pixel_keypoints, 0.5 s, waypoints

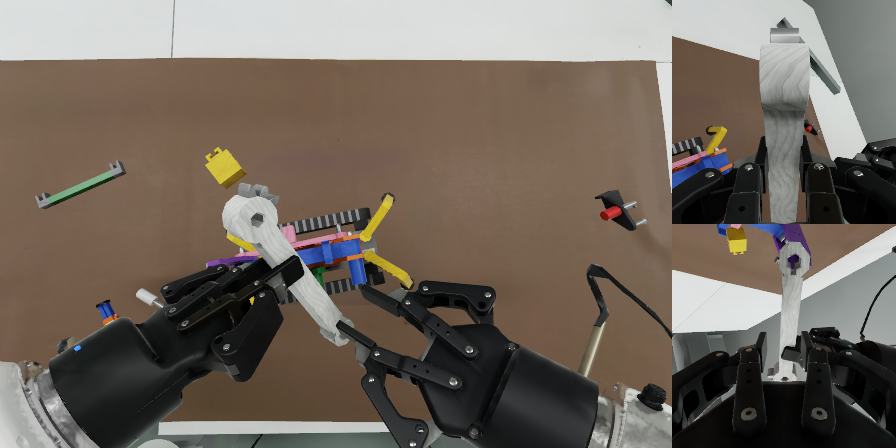R 23 79 299, -78 -34 53, -58 72 -38, 36. L -49 39 306, 69 -48 54, 68 19 -71, 25. Camera 748, 0 -11 -99

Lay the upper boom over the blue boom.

R777779447623614497597692531 L325694519457563551446560497
